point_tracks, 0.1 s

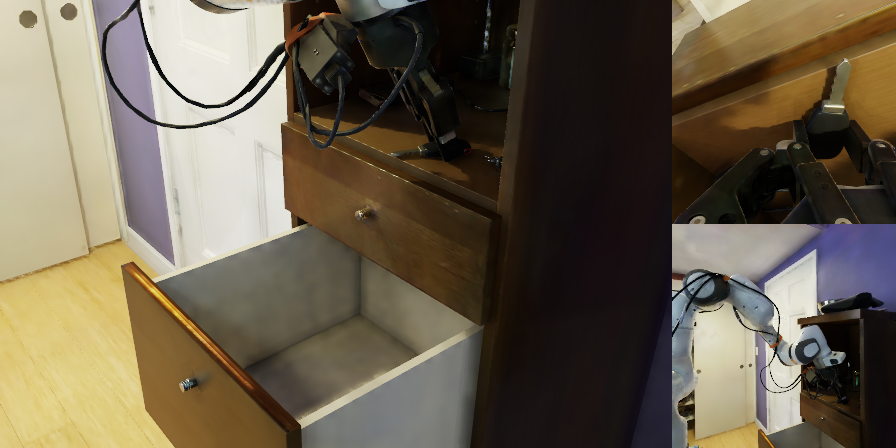R 118 -89 772, 42 75 51, -24 -45 86, 32. Camera 513, 0 -89 -46
0: (403.3, 45.6, 0.710)
1: (453.5, 150.6, 0.749)
2: (435.8, 134.0, 0.794)

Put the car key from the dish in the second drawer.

0: (385.6, 22.5, 0.690)
1: (432.3, 126.9, 0.742)
2: (425.4, 120.5, 0.760)
